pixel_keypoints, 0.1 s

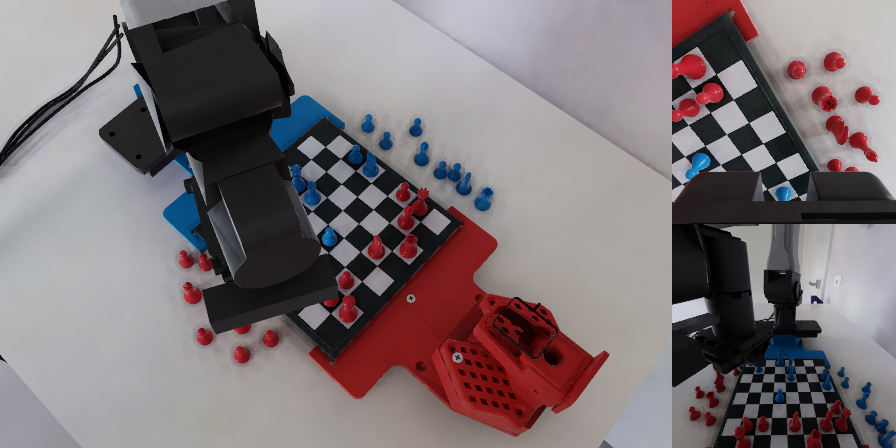R -85 -10 586, 0 46 89, -95 27 -14, 5. Camera 560, 0 -45 -89

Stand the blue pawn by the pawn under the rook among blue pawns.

R389308435426447436404456437
